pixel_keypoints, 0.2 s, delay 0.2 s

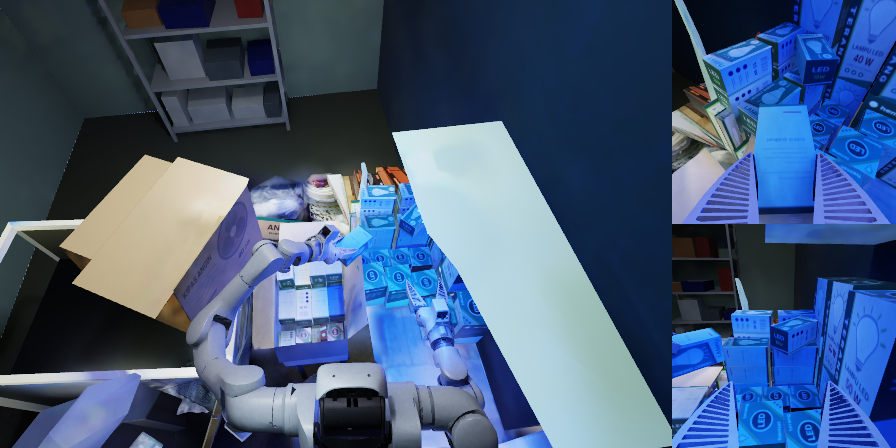R 296 201 1230, -4 -60 80, 100 -5 1, 98. L 45 78 1343, 58 -4 82, 66 61 -44, 66. Camera 1524, -3 -55 -84

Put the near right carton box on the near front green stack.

R596630500569590500605587500 L497505512524516505513495504
